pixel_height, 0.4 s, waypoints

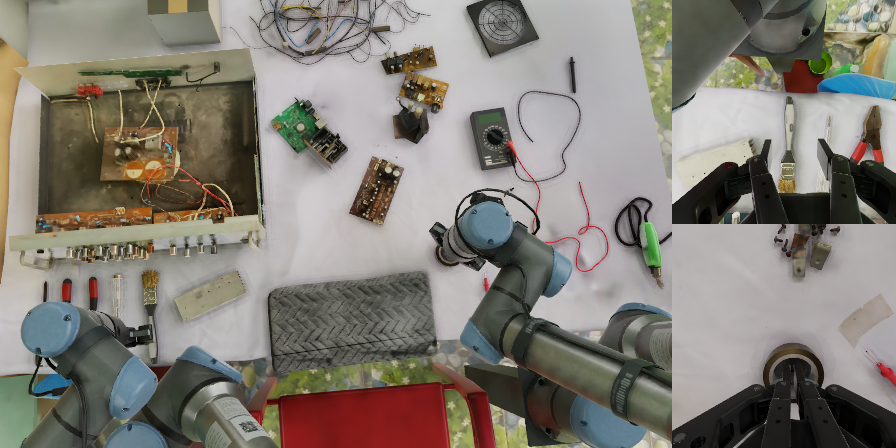R 245 1200 181, 0 100 1, 76 1 -65, 6. L -388 1091 -7, 1 100 -7, -99 0 -16, 48. Camera 1222, 0 98 20, 100 0 0

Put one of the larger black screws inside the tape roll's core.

R450252018500500500494 L131342131500500500499
